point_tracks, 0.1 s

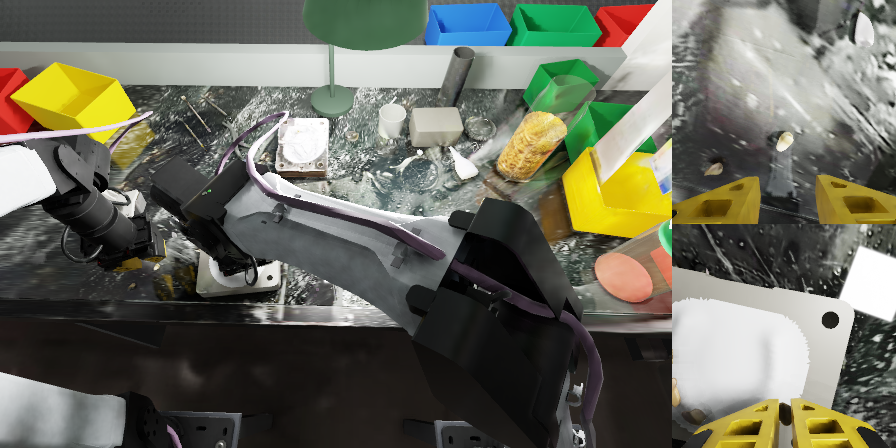R -133 46 531, -11 22 97, 95 -28 17, 5. L -331 62 557, 1 51 86, 93 -32 18, 26. Camera 559, -1 -49 -87
0: (244.1, 239.0, 0.415)
1: (248.7, 253.9, 0.529)
2: (263.8, 249.4, 0.533)
10: (102.1, 224.3, 0.453)
11: (159.4, 255.1, 0.561)
12: (132.3, 263.9, 0.552)

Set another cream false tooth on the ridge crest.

0: (235.2, 239.9, 0.417)
1: (245.2, 250.8, 0.533)
2: (257.6, 247.5, 0.536)
10: (104.2, 226.8, 0.461)
11: (161.1, 256.3, 0.568)
12: (134.0, 264.4, 0.561)
